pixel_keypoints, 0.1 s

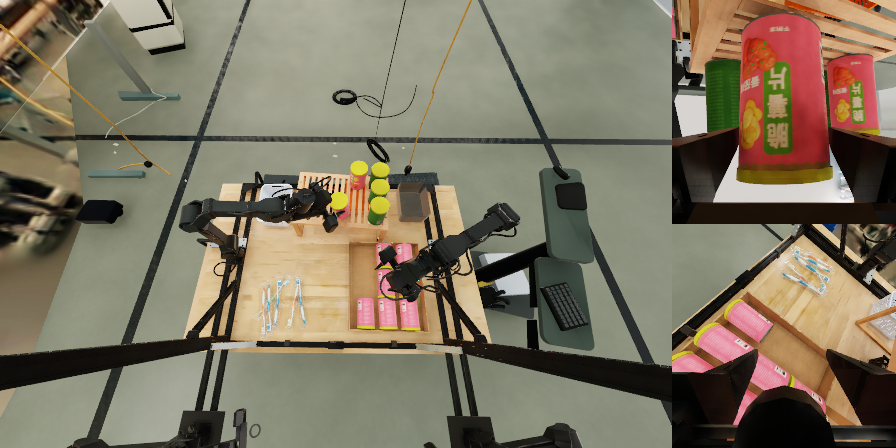R 169 192 798, -58 43 69, -52 -85 9, 80. L 8 -74 849, 81 -20 55, -43 -85 32, 69. Camera 1014, -1 -41 -91

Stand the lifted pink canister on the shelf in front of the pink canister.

R575566500555599500540563500 L473464511496445513504470516
